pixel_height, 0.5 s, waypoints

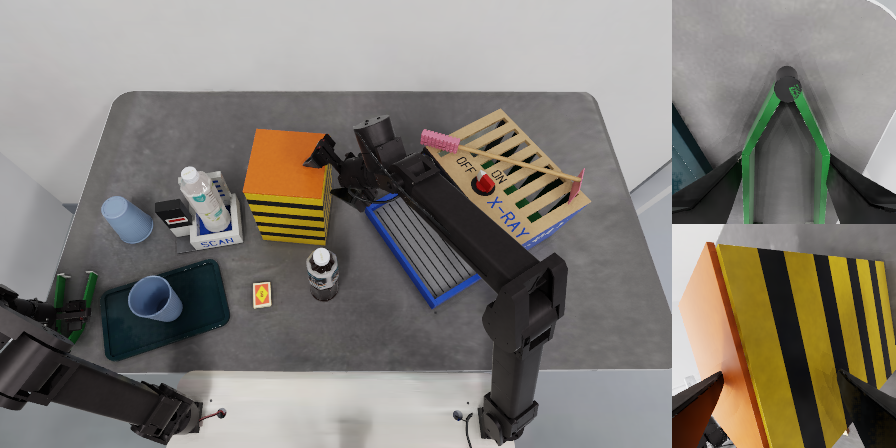R -31 692 432, -69 64 32, 58 77 -28, 88. L -577 875 190, -1 99 14, -99 0 -11, 61. Camera 893, 0 90 43, 100 0 0

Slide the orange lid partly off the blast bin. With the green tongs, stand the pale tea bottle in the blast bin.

R326180195498501497501 L057316055501500501497
